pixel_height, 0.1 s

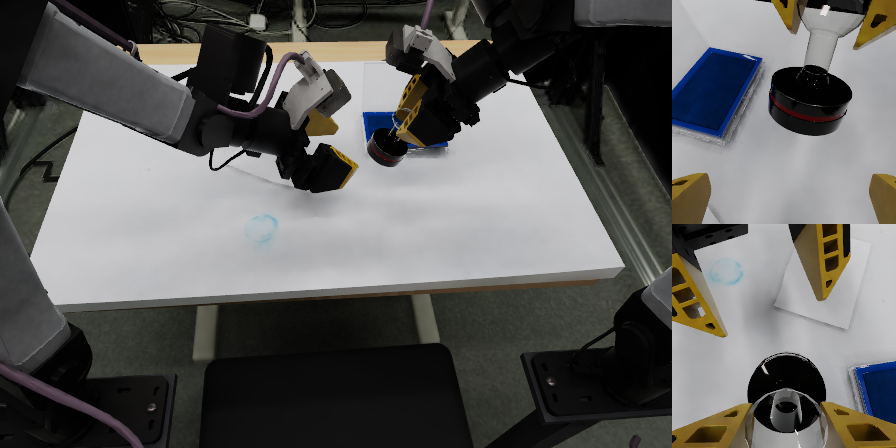R 106 412 473, -67 74 2, 6 3 100, 32. L 20 453 467, 85 47 25, 31 -5 -95, 80. Camera 549, 3 80 60, 100 -4 0

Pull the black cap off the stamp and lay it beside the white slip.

R405115145502499503468 L346140107504505497499
